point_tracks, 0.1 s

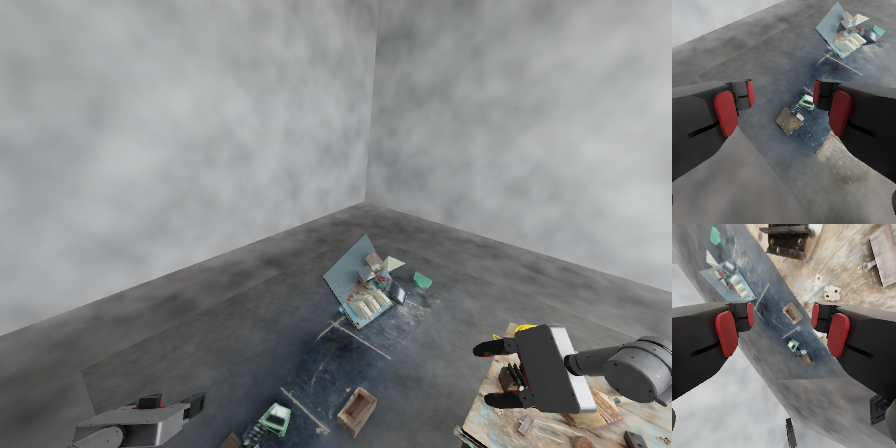R 450 449 866, -21 51 83, 1 85 -52, 106. L -464 521 857, -6 32 94, 100 5 5, 106. Base. Camera 824, 3 -92 -40
0: (516.3, 371.3, 0.766)
1: (481.4, 351.9, 0.899)
2: (493.1, 399.5, 0.834)
10: (157.6, 412.6, 0.744)
11: (200.4, 401.2, 0.860)
12: (156.6, 400.6, 0.854)
base: (0.000, 0.000, 0.000)

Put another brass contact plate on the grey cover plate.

0: (516.3, 373.8, 0.772)
1: (481.6, 354.2, 0.905)
2: (493.2, 401.6, 0.840)
10: (157.5, 412.7, 0.744)
11: (200.4, 401.2, 0.860)
12: (156.6, 400.5, 0.854)
